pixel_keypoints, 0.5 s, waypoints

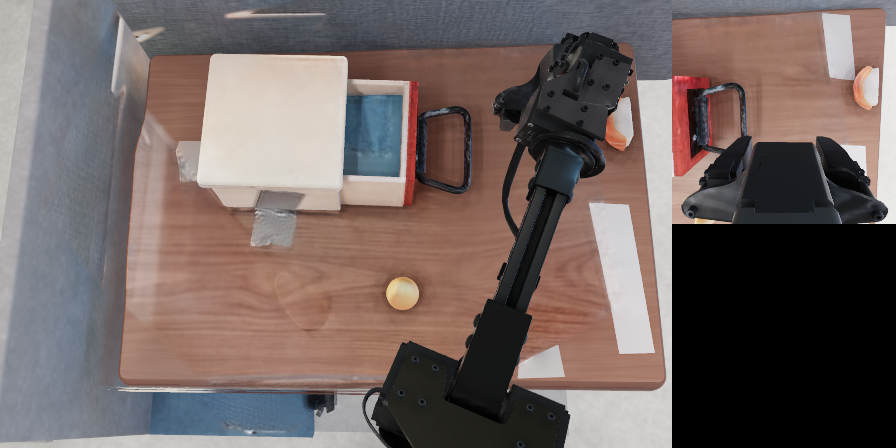R 190 -99 662, 5 7 100, 100 3 -5, 51. Camera 765, -6 -26 -96

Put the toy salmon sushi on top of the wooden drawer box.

R835353627752351604822348604
